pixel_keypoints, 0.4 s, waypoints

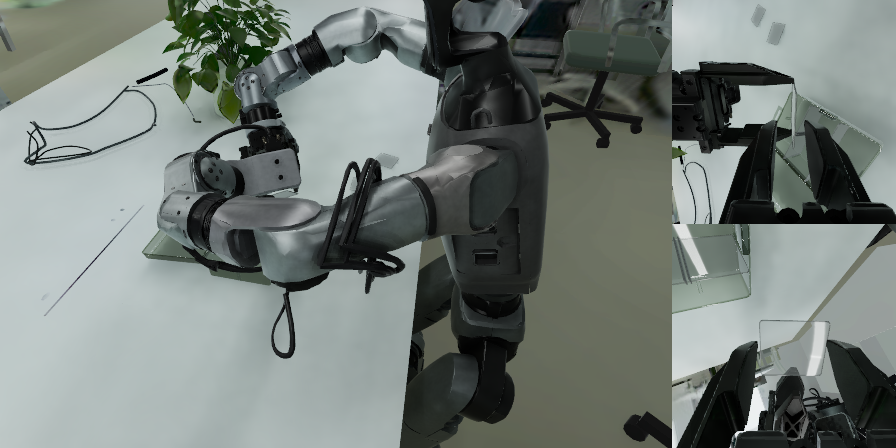R -91 -54 701, 24 97 -10, 93 -25 -27, 49. L -100 -47 658, 35 2 94, 23 97 -11, 20. Camera 563, 0 -76 -65

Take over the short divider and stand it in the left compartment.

R427344500427458498460442502 L391445523440478518434437519
